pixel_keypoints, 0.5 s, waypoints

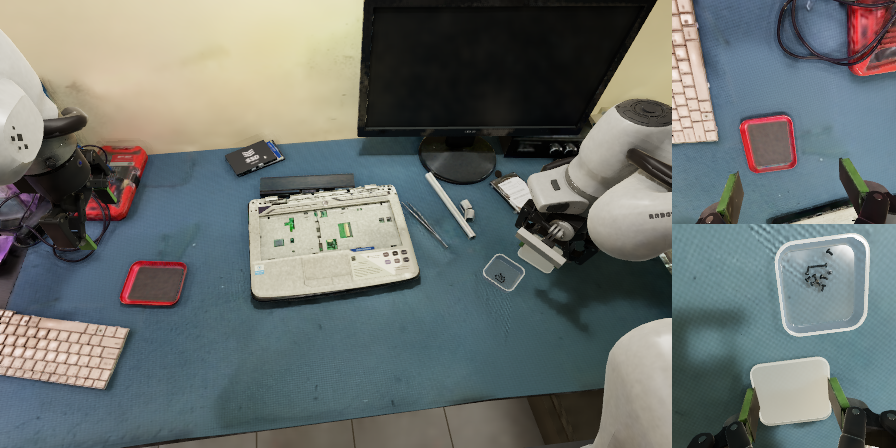R 394 54 834, -1 58 82, -75 -55 38, 67. L -383 2 706, 1 58 82, 4 -82 58, 88. Camera 723, 0 -58 -81

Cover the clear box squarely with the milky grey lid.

R721487452706555466682534449 L229427501278463500254544499
